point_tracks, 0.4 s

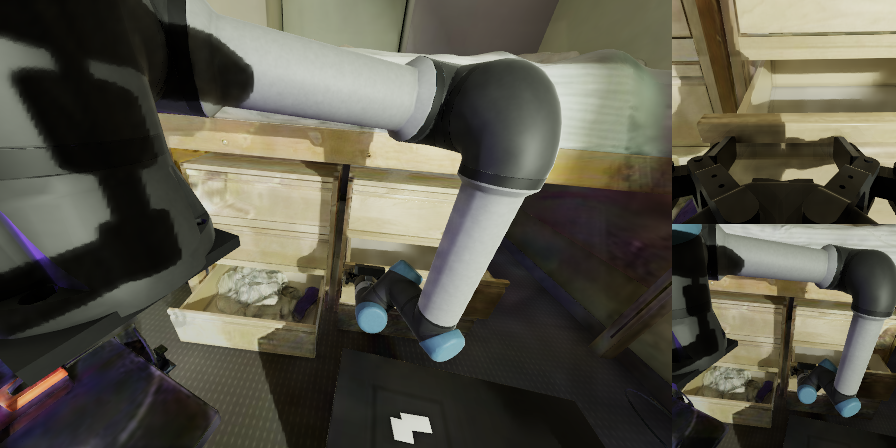R 105 181 807, 6 -17 98, 99 12 -4, 85. Camera -172, 7 -87 -48
0: (366.2, 286.7, 0.689)
1: (350.0, 270.3, 0.809)
2: (377.8, 273.9, 0.805)

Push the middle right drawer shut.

0: (366.5, 280.5, 0.716)
1: (350.9, 264.9, 0.836)
2: (377.9, 268.2, 0.831)
